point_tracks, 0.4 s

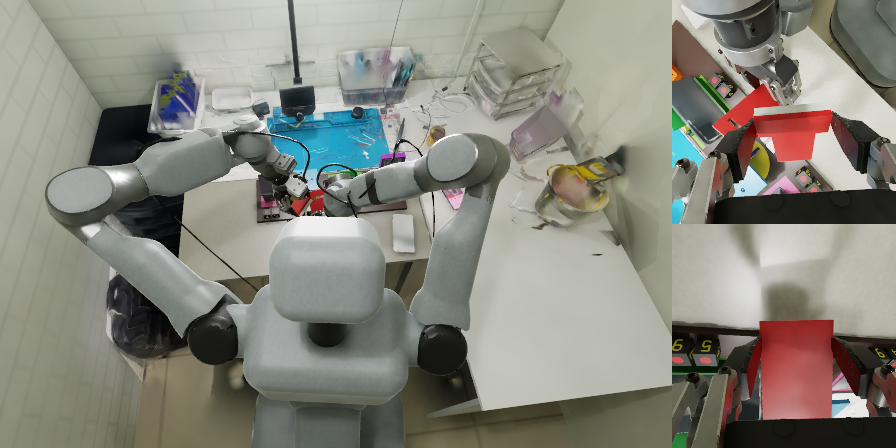R -42 -13 1244, -24 15 96, -94 21 -27, 62. L -98 -52 1115, 32 47 82, -53 81 -26, 62. Camera 1140, 1 -50 -87
0: (331.5, 213.5, 1.129)
1: (334.9, 217.3, 1.255)
2: (311.0, 222.6, 1.233)
10: (284.5, 183.0, 1.017)
11: (294.3, 217.5, 1.105)
12: (309.9, 195.1, 1.126)

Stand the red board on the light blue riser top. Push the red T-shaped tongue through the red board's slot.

0: (323.0, 215.2, 1.116)
1: (318.0, 216.3, 1.236)
2: (308.4, 224.1, 1.223)
10: (284.4, 183.0, 1.017)
11: (298.3, 211.8, 1.110)
12: (306.1, 200.6, 1.121)
